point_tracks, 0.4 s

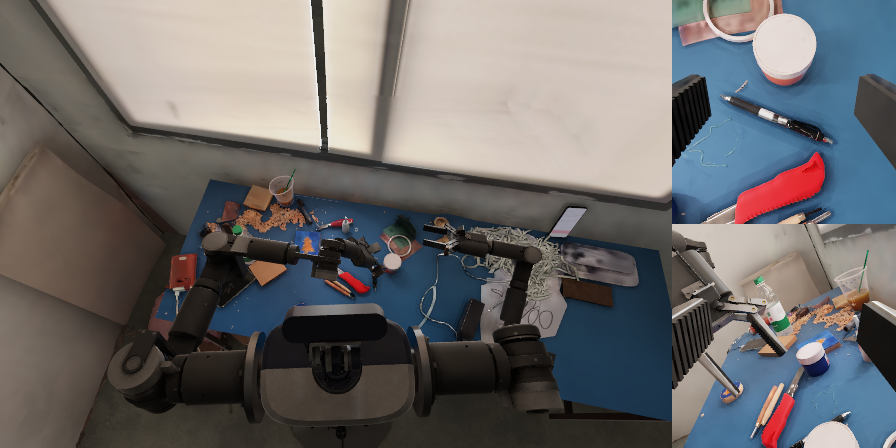R 282 34 1185, -97 -19 12, 21 -55 81, 73. L 142 119 1243, 46 20 87, 45 79 -42, 73. Camera 1310, -1 -46 -89
0: (461.7, 241.9, 1.171)
1: (423.6, 243.1, 1.147)
2: (423.9, 226.5, 1.223)
10: (364.0, 254.8, 1.139)
11: (385.0, 270.8, 1.223)
12: (371.3, 248.0, 1.262)

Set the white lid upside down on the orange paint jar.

done
